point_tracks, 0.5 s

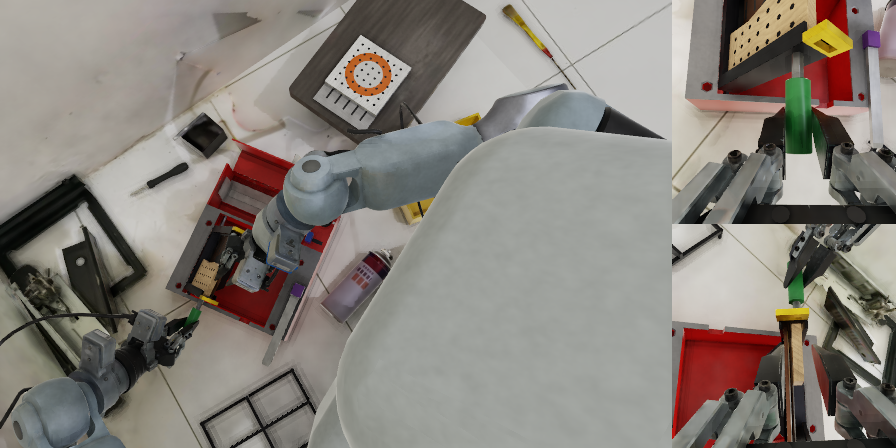R -202 100 967, -59 50 63, -80 -43 -41, 22. L -270 183 1002, 40 -27 88, 90 32 -31, 18. Camera 1200, 0 -20 -98
0: (257.0, 248.4, 0.891)
1: (233.9, 284.2, 0.976)
2: (212.9, 274.9, 0.958)
10: (145.2, 353.3, 0.897)
11: (199.4, 326.2, 0.996)
12: (182.7, 318.4, 1.008)

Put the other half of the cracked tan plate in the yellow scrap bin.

0: (250.5, 247.3, 0.921)
1: (228.6, 282.1, 1.005)
2: (208.1, 273.1, 0.988)
10: (142.3, 352.7, 0.895)
11: (192.1, 323.3, 0.998)
12: (183.3, 319.3, 1.004)
